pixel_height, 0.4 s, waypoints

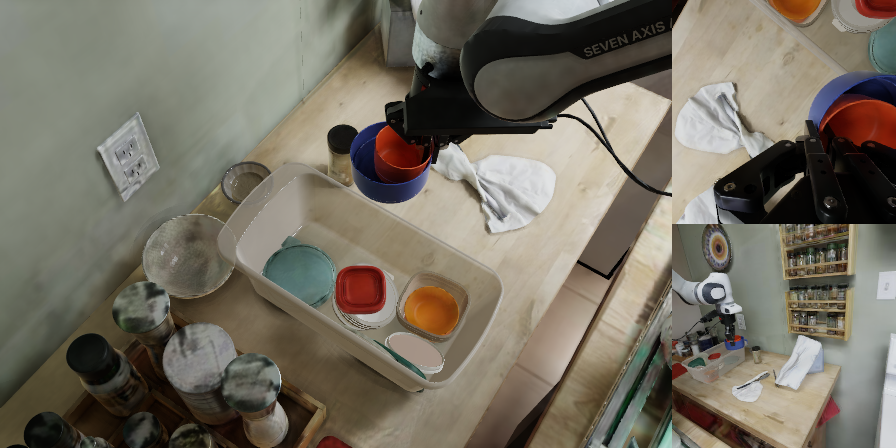R 124 678 527, -3 100 -2, -100 -3 -2, 8. Camera 869, 0 85 52, 100 0 0

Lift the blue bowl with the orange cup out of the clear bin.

R458150159502509505492
